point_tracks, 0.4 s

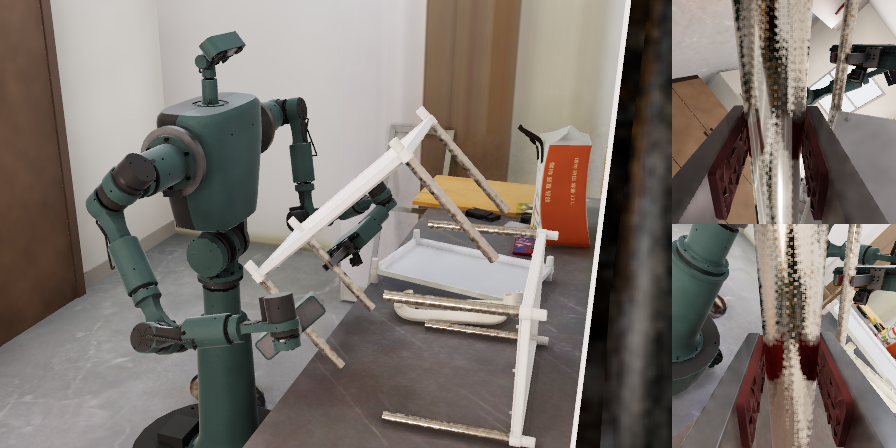R -92 197 1658, -1 -6 100, 76 -65 -3, 21. L -13 98 1909, -56 53 -64, 51 -38 -77, 21. Camera 929, 0 -94 -34
0: (290.9, 325.7, 1.538)
1: (286.5, 320.9, 1.658)
2: (300.7, 308.7, 1.657)
10: (356.6, 237.4, 1.986)
11: (334.8, 260.6, 1.893)
12: (326.4, 266.3, 1.925)

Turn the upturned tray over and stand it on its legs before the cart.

0: (300.8, 339.0, 1.542)
1: (293.3, 319.3, 1.657)
2: (302.2, 316.7, 1.658)
10: (364.4, 247.7, 1.988)
11: (337.1, 265.8, 1.901)
12: (331.4, 265.7, 1.915)
